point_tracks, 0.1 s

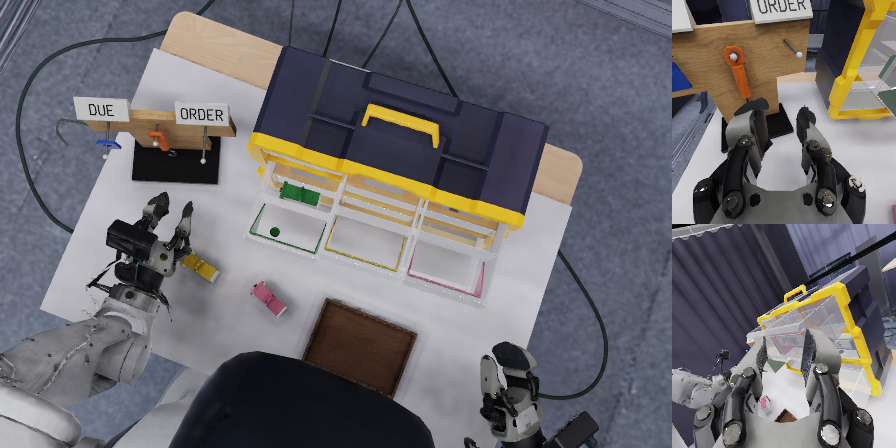R 217 174 1064, -30 -93 -22, 76 -37 54, 37. L -251 -31 1261, 35 -91 23, 94 35 -5, 28. Camera 1376, 0 -15 -99
0: (520.8, 433.4, 1.090)
1: (484.6, 364.4, 1.049)
2: (512.3, 345.1, 1.079)
10: (146.1, 274.4, 1.233)
11: (191.0, 209.6, 1.260)
12: (162.8, 199.0, 1.262)

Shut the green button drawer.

0: (520.9, 433.3, 1.090)
1: (484.5, 364.5, 1.048)
2: (512.4, 345.0, 1.079)
10: (155.1, 288.0, 1.226)
11: (200.4, 223.4, 1.255)
12: (176.5, 213.5, 1.257)
